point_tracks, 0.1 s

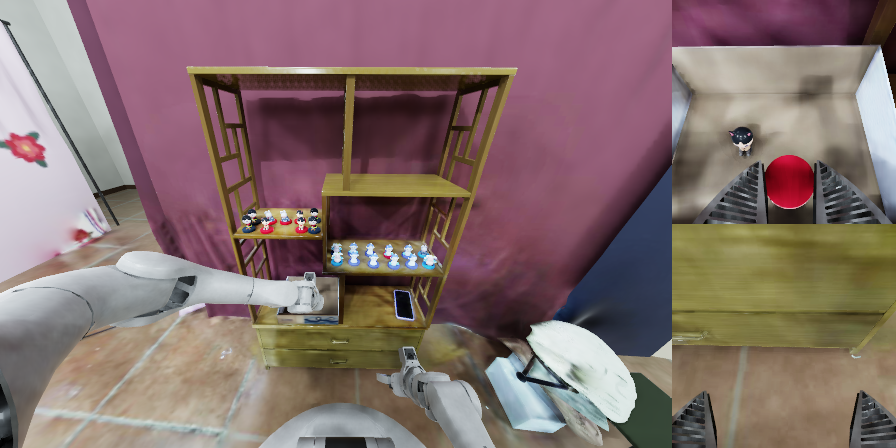R 225 583 740, -5 54 84, 100 3 4, 119. L -98 349 862, 1 43 90, 100 1 -1, 42. Base. Camera 784, 1 -89 -45
0: (405.8, 380.9, 0.639)
1: (376.7, 376.6, 0.737)
2: (412.6, 376.4, 0.743)
10: (310.6, 300.6, 0.754)
11: (321.0, 302.5, 0.862)
12: (307.0, 302.3, 0.863)
base: (0.000, 0.000, 0.000)

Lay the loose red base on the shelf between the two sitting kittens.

0: (405.8, 380.8, 0.639)
1: (376.7, 376.6, 0.737)
2: (412.6, 376.4, 0.743)
10: (310.2, 299.9, 0.754)
11: (320.1, 301.8, 0.863)
12: (307.1, 301.6, 0.863)
